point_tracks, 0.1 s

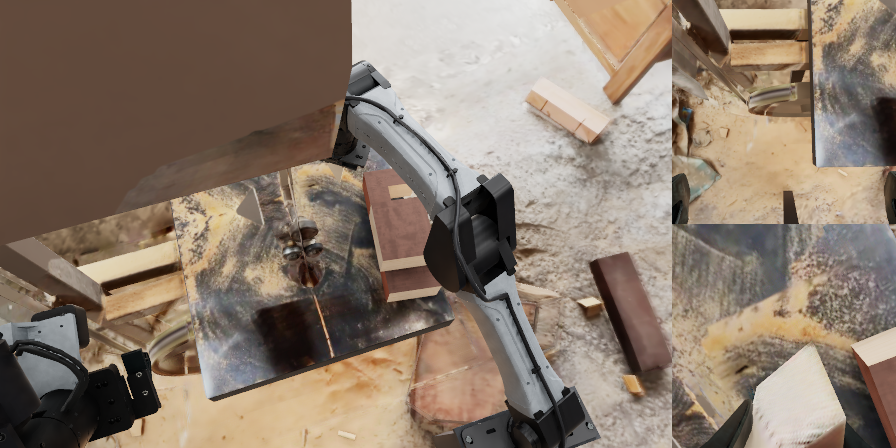R 3 -119 851, -4 20 98, 96 28 -2, 32. L -268 171 535, -16 -12 98, 95 -27 12, 98. Camera 812, 0 -44 -90
0: (340.9, 131.8, 0.734)
1: (323.7, 154.1, 0.852)
2: (351.4, 162.0, 0.851)
10: (54.0, 434.1, 0.417)
11: (151.2, 359.5, 0.542)
12: (45.5, 391.9, 0.528)

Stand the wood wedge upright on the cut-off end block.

0: (373.8, 115.8, 0.655)
1: (348.3, 145.5, 0.770)
2: (370.5, 147.1, 0.774)
10: (54.0, 434.1, 0.417)
11: (151.5, 359.5, 0.542)
12: (45.2, 391.9, 0.528)
